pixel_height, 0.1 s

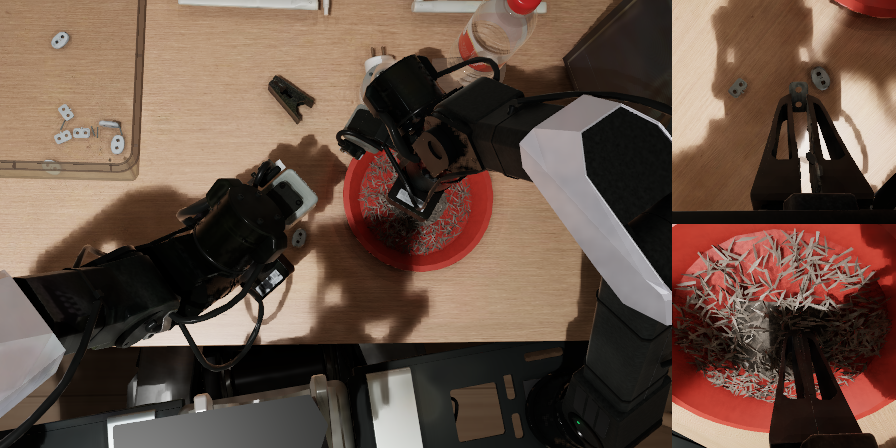R 160 829 144, -1 100 -3, 50 3 86, 0. L -7 765 84, 40 84 36, 67 0 -74, 8. Camera 850, 8 99 11, 100 -8 0

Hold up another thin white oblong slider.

R415183021 L271226083500500500495
